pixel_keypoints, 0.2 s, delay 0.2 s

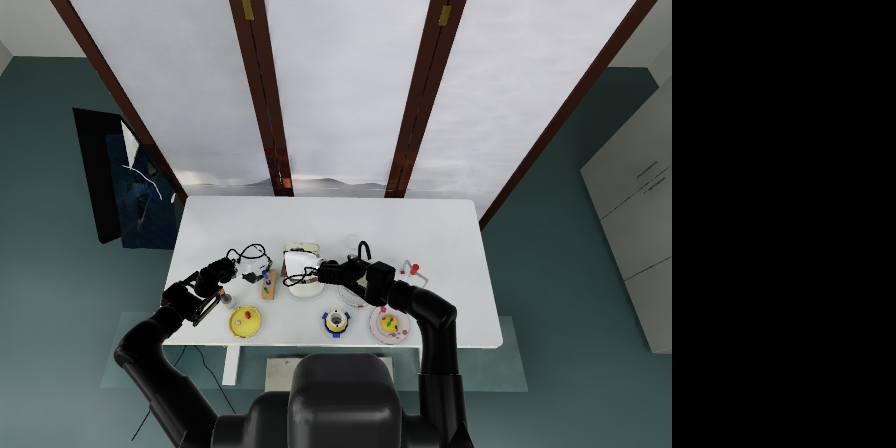R -107 139 1151, -1 39 92, -100 -4 1, 24, tips -53 128 177, -58 175 195, -58 128 143, -77 133 132, -96 140 122. L -238 168 1229, 28 61 74, 57 -73 39, 15, tips 38 119 197, 41 171 209, 43 126 150, 64 130 145, 85 133 139. Camera 1269, 1 -49 -87

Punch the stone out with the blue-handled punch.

R464550509475569508458568509t500501500i500500500 L413545503432572501428579506i500500500
